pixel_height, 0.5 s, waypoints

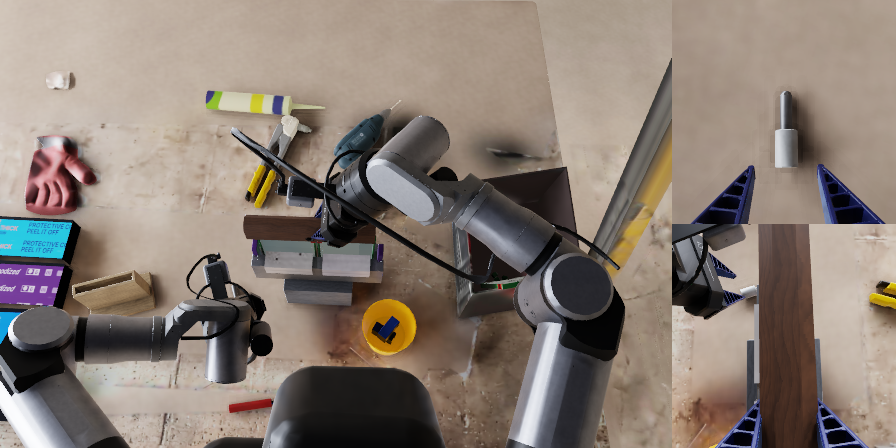R -48 890 400, -53 84 3, 5 -1 100, 32. L -224 1118 325, -16 86 49, 95 0 31, 42. Camera 1173, -1 91 41, 100 1 0

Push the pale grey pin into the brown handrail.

R320229274500500503496 L236305055500500500499
